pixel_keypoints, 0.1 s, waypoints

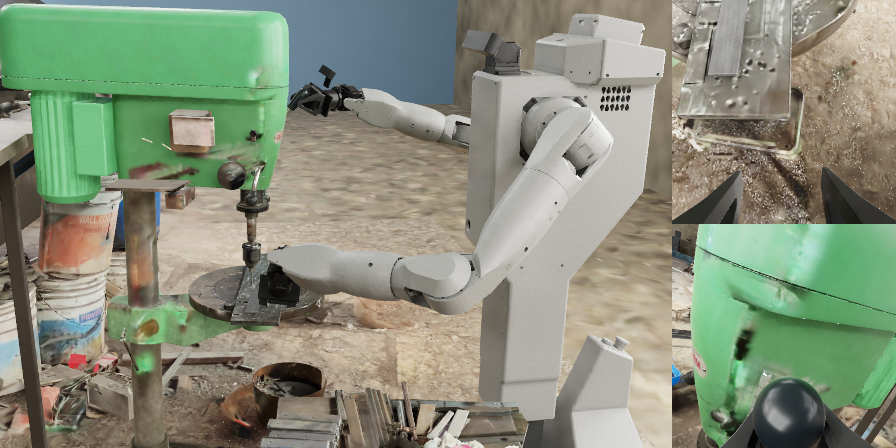R -113 -357 2219, -70 15 -70, -65 -54 54, 29. L -149 205 1972, -11 52 85, 99 10 6, 48. Camera 926, 0 -96 -28

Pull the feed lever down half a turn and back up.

R482305499457308500449301499 L445587500458620500429616500
